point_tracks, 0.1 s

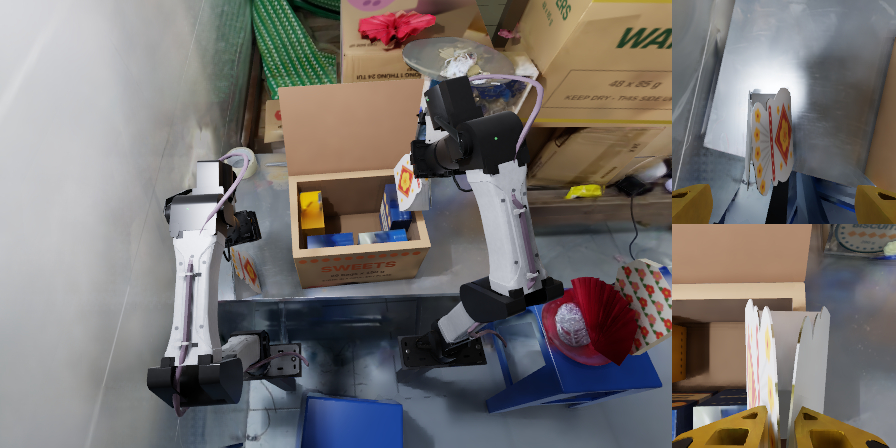R 181 -122 708, -6 -4 100, 100 -6 5, 7. L -225 23 769, -11 17 98, 96 -25 15, 63. Camera 927, -1 -49 -87
0: (448.0, 154.2, 0.589)
1: (419.0, 164.1, 0.708)
2: (432.4, 163.4, 0.709)
10: (222.2, 225.8, 0.652)
11: (252.0, 230.0, 0.776)
12: (214.3, 239.4, 0.763)

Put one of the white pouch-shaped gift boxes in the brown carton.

0: (429.4, 152.9, 0.591)
1: (404.7, 162.3, 0.710)
2: (416.1, 162.0, 0.712)
10: (214.6, 237.6, 0.658)
11: (246.8, 239.5, 0.781)
12: (209.9, 249.2, 0.771)
